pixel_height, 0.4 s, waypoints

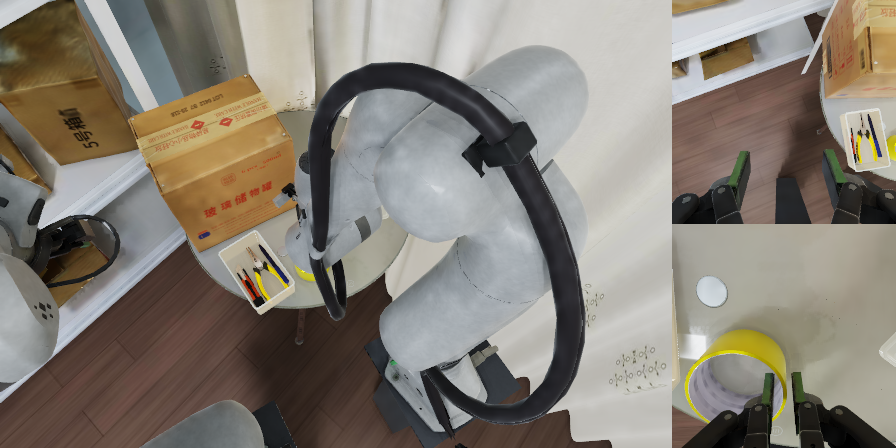R -30 945 447, 0 100 0, 67 0 74, 20. L -407 589 272, -19 89 42, 87 -5 49, 67. Camera 988, 0 88 47, 100 0 0

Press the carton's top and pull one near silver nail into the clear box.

R322228138500508500499 L129193376490506473452
